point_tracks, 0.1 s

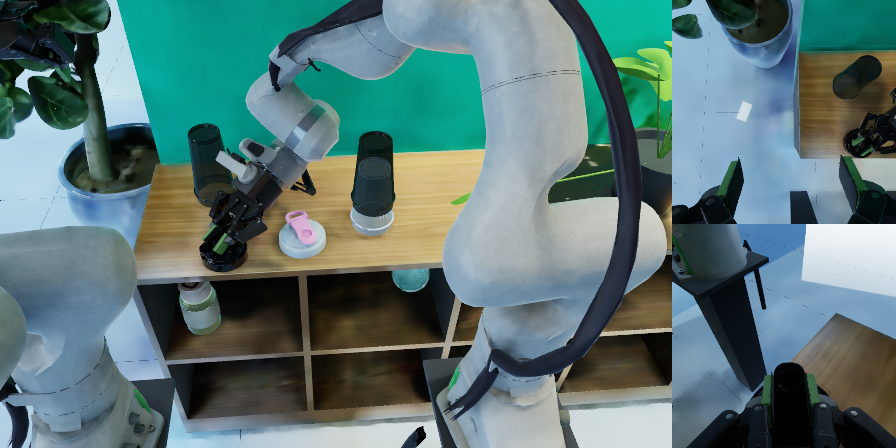R -235 35 1068, -63 76 -15, -71 -48 51, 31. L -445 -218 817, -5 29 96, 99 -8 8, 88. Camera 1092, 0 -73 -68
0: (255.1, 195.4, 1.086)
1: (222.4, 248.7, 1.055)
2: (206.9, 235.6, 1.081)
10: (-9.1, 25.8, 0.702)
11: (72.8, 74.7, 0.821)
12: (-2.5, 79.1, 0.813)

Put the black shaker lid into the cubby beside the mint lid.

0: (255.7, 194.4, 1.084)
1: (218.4, 244.0, 1.061)
2: (212.2, 238.8, 1.071)
